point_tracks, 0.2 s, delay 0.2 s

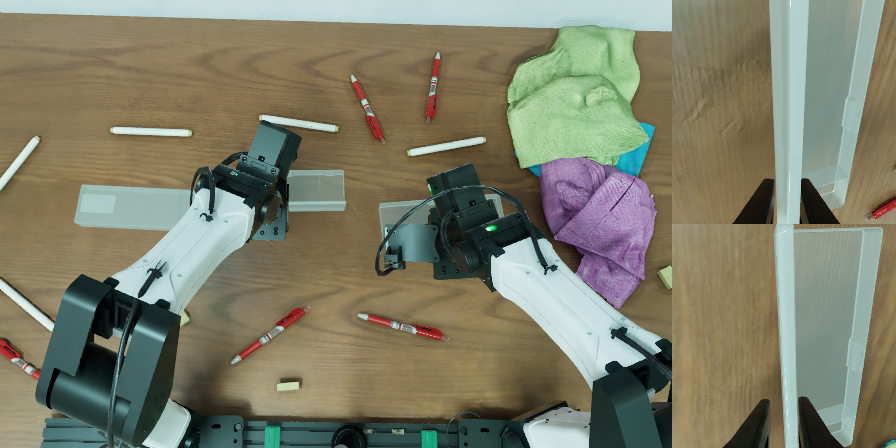R 162 25 890, -7 -1 100, -6 -100 -1, 12. L -101 -29 898, 2 -1 100, 1 -100 -1, 12. Camera 930, 2 -32 -95
0: (462.5, 243.7, 0.770)
1: (441.0, 250.6, 0.890)
2: (439.8, 230.0, 0.890)
10: (259.8, 203.3, 0.778)
11: (271.6, 195.0, 0.898)
12: (271.4, 215.5, 0.898)

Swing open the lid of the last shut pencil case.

0: (469.3, 274.0, 0.749)
1: (447.3, 259.2, 0.869)
2: (447.6, 239.2, 0.862)
10: (257.5, 233.4, 0.756)
11: (267.6, 204.4, 0.869)
12: (267.9, 224.2, 0.876)
